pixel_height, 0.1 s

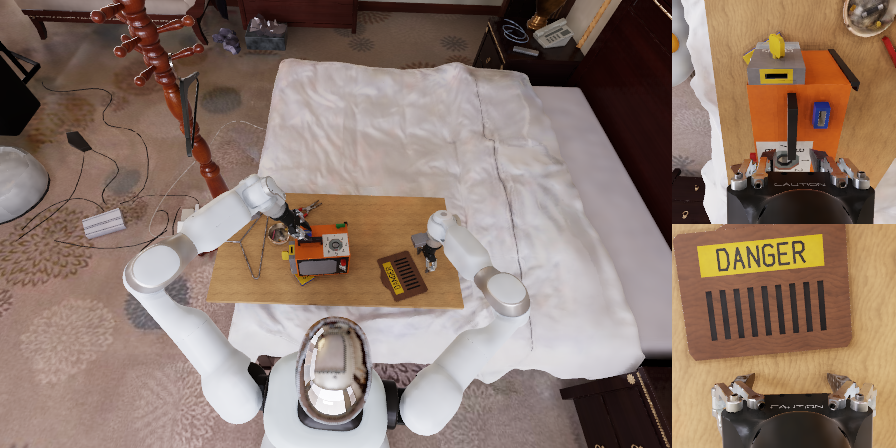R 385 1291 634, 1 100 0, -24 0 97, 88. L -68 1059 629, 50 87 4, -9 0 100, 43. Camera 1411, 2 84 54, 100 -2 0

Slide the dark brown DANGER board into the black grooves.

R421263120500497500499 L310235351500500500501
